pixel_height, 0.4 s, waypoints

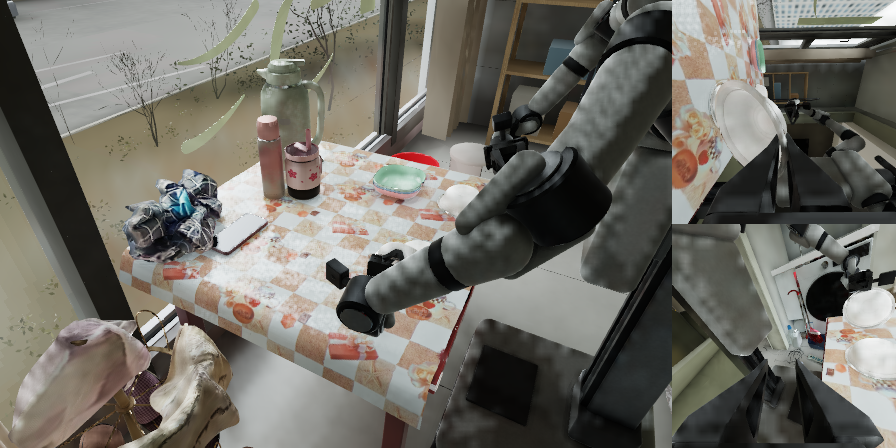R 416 483 879, -6 8 -100, -94 33 8, 33. L 116 526 628, 37 0 93, 1 -100 -1, 8. Camera 673, 0 58 81, 100 0 0

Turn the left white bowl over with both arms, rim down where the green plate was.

R515172190499499500501 L391258143497496499498
